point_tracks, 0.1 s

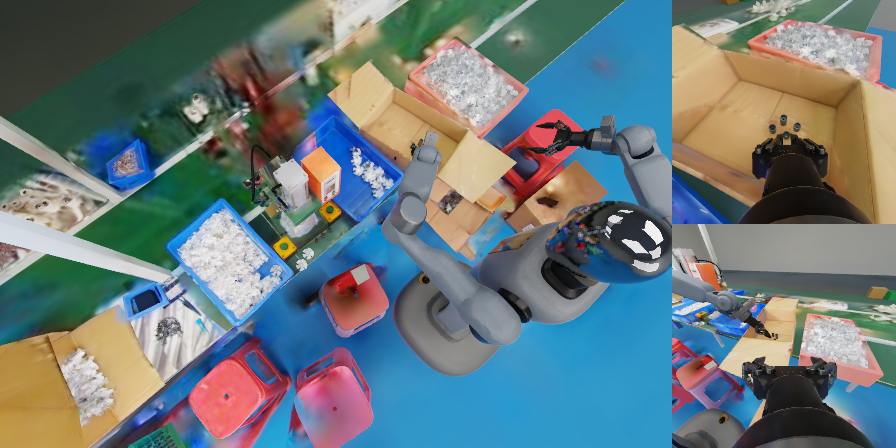R 717 -319 1263, -73 -20 66, 47 -84 26, 103. L 367 -319 1488, 16 -29 94, 96 27 -7, 18. Camera 1373, 0 -29 -96
0: (568.9, 138.6, 1.184)
1: (525.3, 150.6, 1.247)
2: (536.0, 124.6, 1.279)
10: (422.9, 153.4, 1.375)
11: (424.9, 151.8, 1.487)
12: (416.3, 149.5, 1.489)

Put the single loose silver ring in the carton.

10: (422.2, 153.6, 1.395)
11: (422.3, 151.4, 1.507)
12: (417.8, 150.3, 1.509)
